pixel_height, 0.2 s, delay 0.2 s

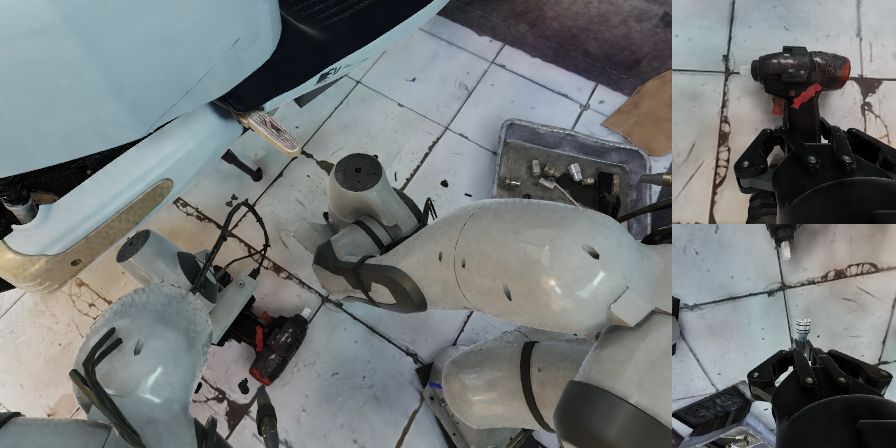R 28 845 320, -1 100 5, -71 -4 70, 15. L -202 925 154, 37 90 -23, -53 0 -85, 56. Camera 963, 0 92 40, 100 0 0

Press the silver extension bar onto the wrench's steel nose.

R335265119499487496485 L245328038500500500460
